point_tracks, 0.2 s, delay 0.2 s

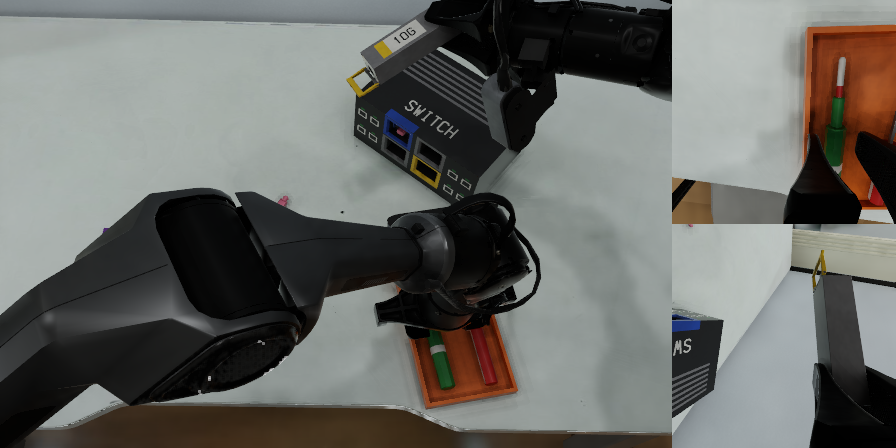R 104 -194 610, -81 -29 51, -34 -47 -81, 24. L 109 110 710, -4 41 91, 98 -15 10, 34. Camera 707, 1 -48 -88
0: (565.1, 42.0, 0.548)
1: (446.8, 40.6, 0.627)
2: (437.5, 7.6, 0.592)
10: (454.5, 287.5, 0.600)
11: (455.3, 317.1, 0.713)
12: (409.5, 324.8, 0.707)

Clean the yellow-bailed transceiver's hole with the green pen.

0: (565.1, 41.9, 0.548)
1: (444.3, 32.1, 0.618)
2: (440.1, 17.1, 0.601)
10: (452.9, 290.7, 0.611)
11: (455.0, 318.8, 0.723)
12: (409.3, 327.0, 0.718)
